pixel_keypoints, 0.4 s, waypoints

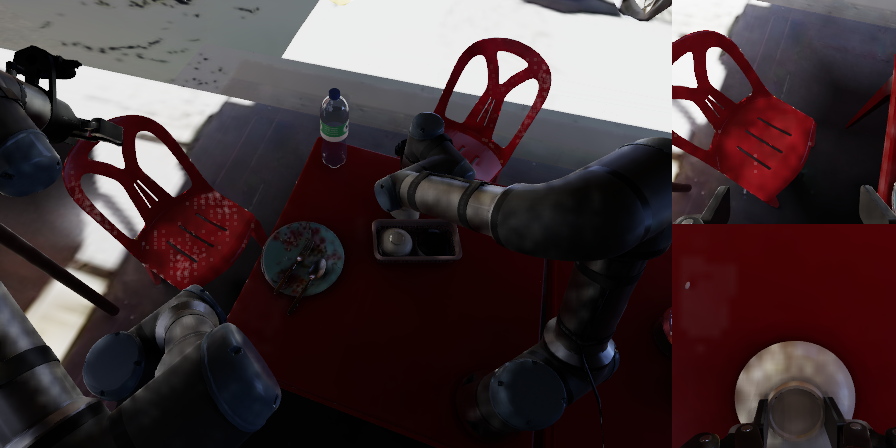R 207 -64 1143, -1 52 85, 100 -1 1, 42. L -457 -160 740, 2 5 100, 100 4 -2, 87. Camera 974, 1 -52 -85

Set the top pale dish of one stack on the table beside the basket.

R576427492557466493581466493 L218347500293378500236375500
